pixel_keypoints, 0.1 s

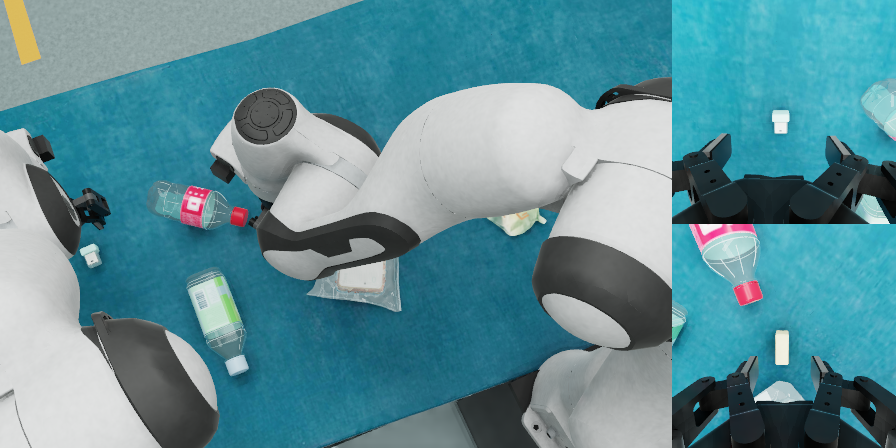R -71 -24 1156, 2 28 96, 55 -80 23, 50. L -386 15 1127, 2 29 96, 92 -37 10, 85. Camera 1191, -1 -29 -96

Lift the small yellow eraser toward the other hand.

R448448524441513523465461522 L203477500270494500199537500
